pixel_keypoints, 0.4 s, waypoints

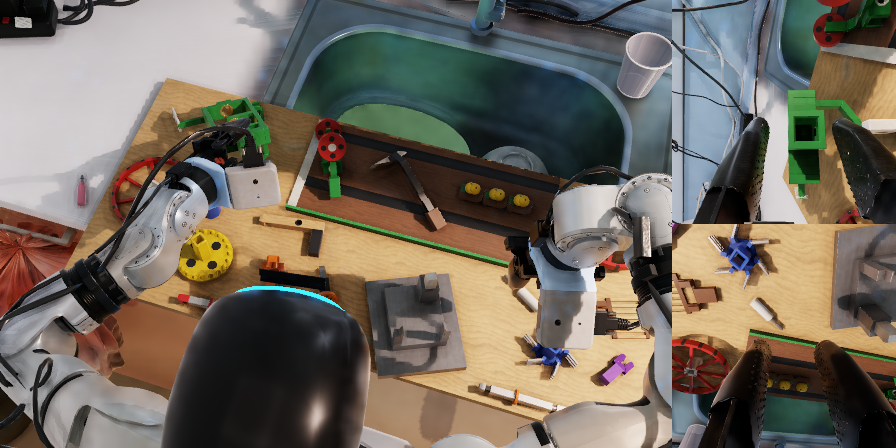R 208 60 777, -4 38 93, -100 -4 -3, 31. L -111 -99 905, 40 -53 75, 9 83 54, 43. Camera 860, 0 -47 -88

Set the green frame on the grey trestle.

R733526500722587500670585500 L360450505415391492413370518
